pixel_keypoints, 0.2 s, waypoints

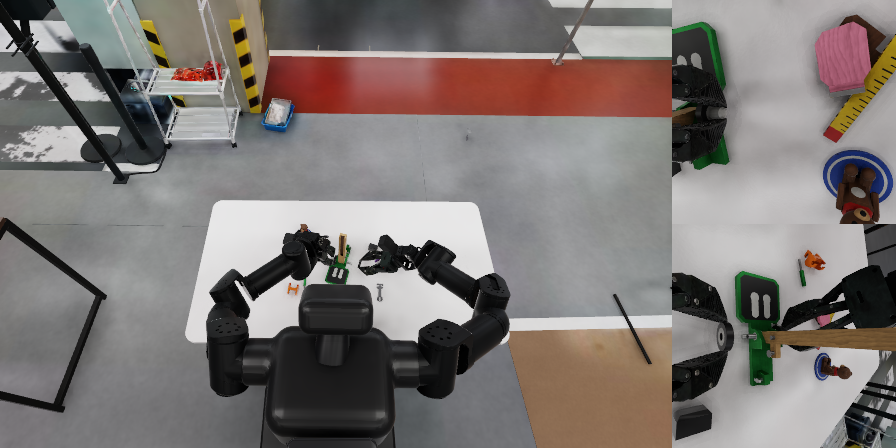R 103 160 1495, -72 18 67, 30 -80 53, 35. L -16 140 1527, 32 34 88, 27 -93 26, 14. Camera 1384, 1 -54 -84

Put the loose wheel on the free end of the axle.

R547554507523563514524557502 L486539500496547499495554501
